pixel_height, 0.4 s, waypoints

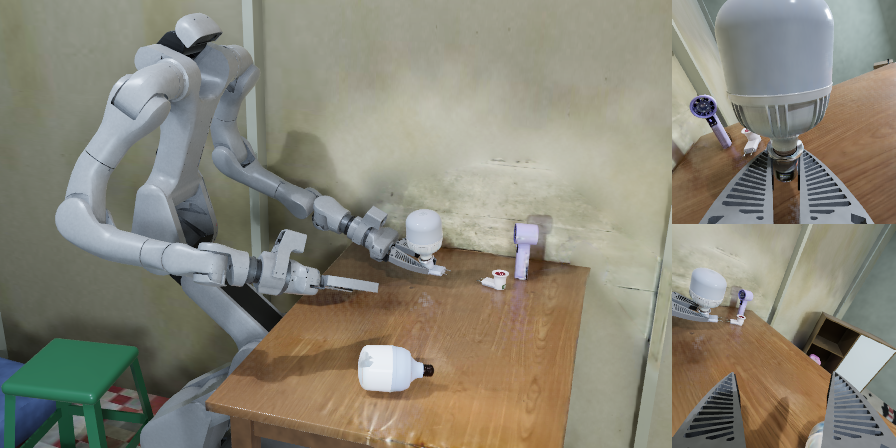R 55 712 1544, 91 29 28, 38 -39 -84, 119. L 247 821 1928, 83 28 -47, -55 30 -78, 34. Camera 885, 0 34 94, 100 0 0

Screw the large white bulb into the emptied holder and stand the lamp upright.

R361287173500500500501 L425267048488487514466
